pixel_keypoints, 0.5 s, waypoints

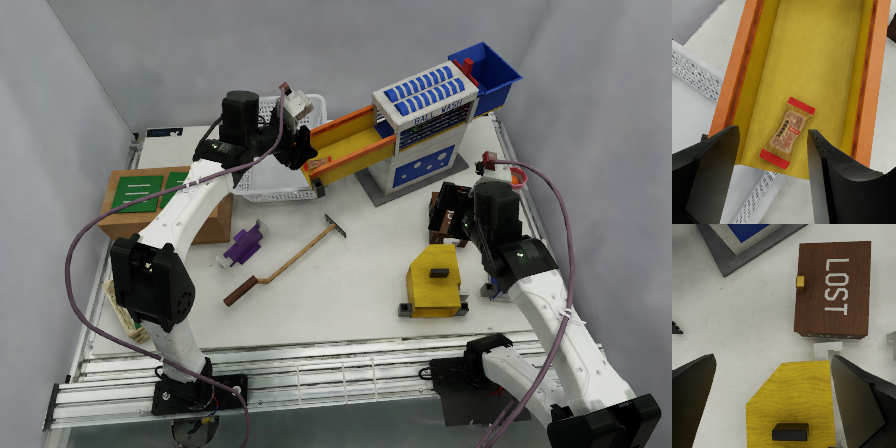R 248 -20 841, -6 -45 89, 98 14 14, 84. L -67 -180 886, 73 -30 62, 60 72 -35, 50. Camera 932, -1 -51 -86

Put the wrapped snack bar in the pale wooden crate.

R637528500593481500639491500 L433403545485406534472379536
